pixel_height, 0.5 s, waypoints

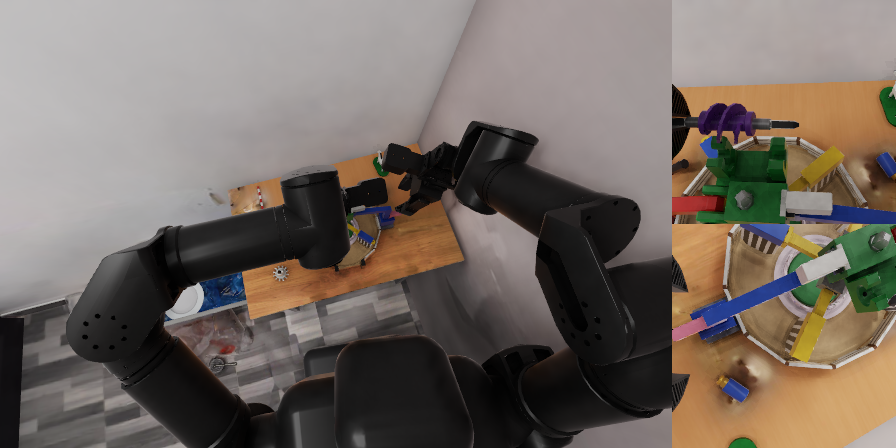R 158 735 309, -28 96 7, 20 -2 98, 52. L -51 683 298, -9 87 48, 18 49 -85, 5. Camera 908, -1 95 31, 100 1 0

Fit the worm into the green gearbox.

R402199173500500500501 L319196219500499501495
